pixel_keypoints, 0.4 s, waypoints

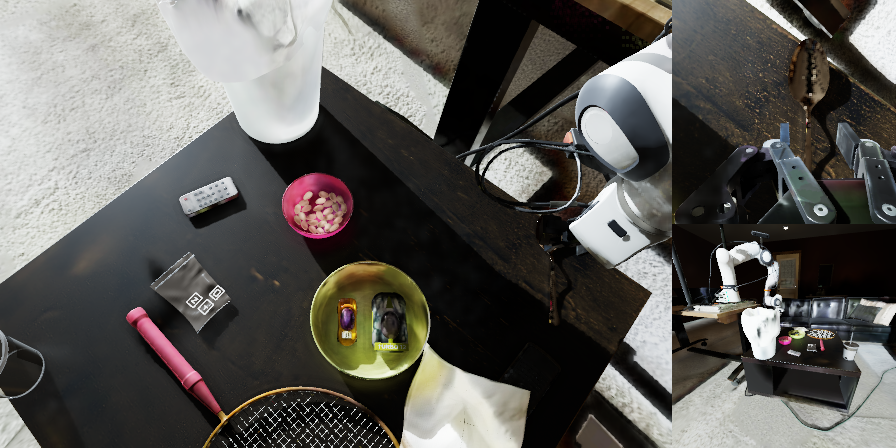R 359 36 676, 2 29 96, 99 14 -6, 46. Camera 682, 0 -45 -89

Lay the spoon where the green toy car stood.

R759518548699545538738552539
